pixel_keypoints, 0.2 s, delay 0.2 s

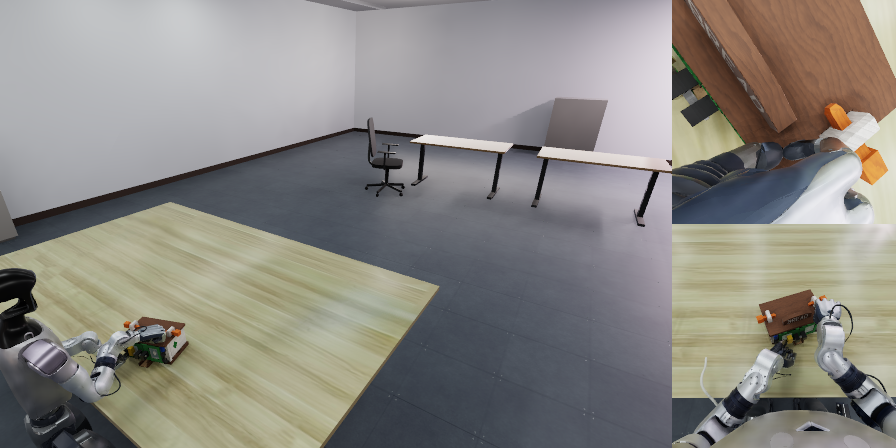R -693 456 1424, 3 68 73, 69 -54 48, 0, tips -8 88 128, -4 101 127, -12 81 87, -26 81 86, -39 85 77. L -820 512 1443, 74 -10 67, -6 98 21, 0, tips 6 88 128, 3 103 129, 12 82 88, 27 82 88, 40 85 79. Camera 1109, 0 -91 -41

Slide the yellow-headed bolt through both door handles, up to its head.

R313653502322678500326673501t500500500i500500500m500500500r500500500 L263708498299696498299689498t500499500i500501500m500500500r500500500l500500500
